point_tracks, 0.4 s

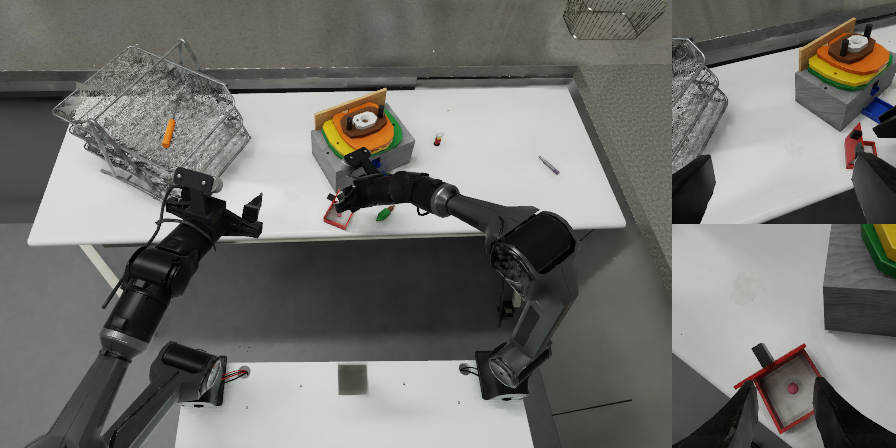R 28 -66 936, -51 0 86, 78 -43 46, 32. L -176 -48 712, 24 -52 82, 96 27 -11, 83. Camera 895, 1 -49 -87
0: (380.1, 190.9, 0.833)
1: (339.5, 199.4, 0.925)
2: (357.0, 190.3, 0.948)
10: (197.8, 233.3, 0.614)
11: (261.8, 204.0, 0.707)
12: (206.1, 188.2, 0.718)

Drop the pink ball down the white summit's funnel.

0: (376.3, 189.4, 0.848)
1: (339.9, 207.6, 0.940)
2: (352.9, 193.0, 0.963)
10: (197.8, 233.3, 0.614)
11: (261.9, 204.0, 0.707)
12: (206.1, 188.2, 0.718)
